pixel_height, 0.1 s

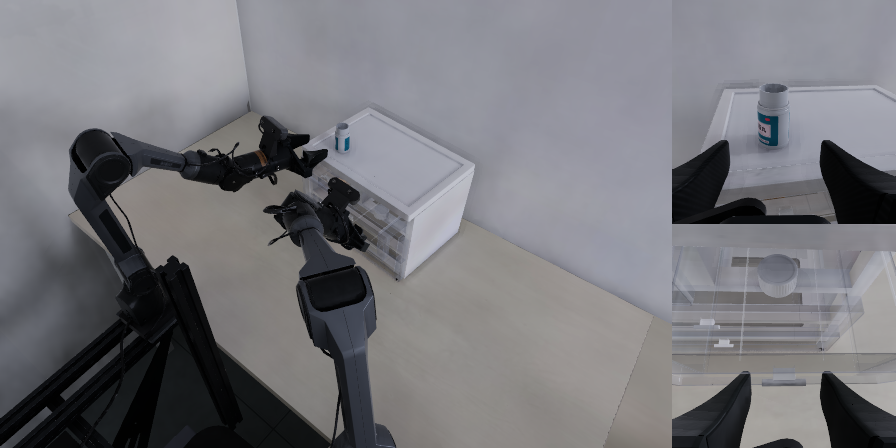R 37 771 711, 50 75 44, 68 -3 -73, 47. L -52 670 889, 79 13 60, 60 0 -80, 63. Camera 951, 0 72 69, 100 0 0

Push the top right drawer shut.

R367221181501499500501 L312145286501500499501
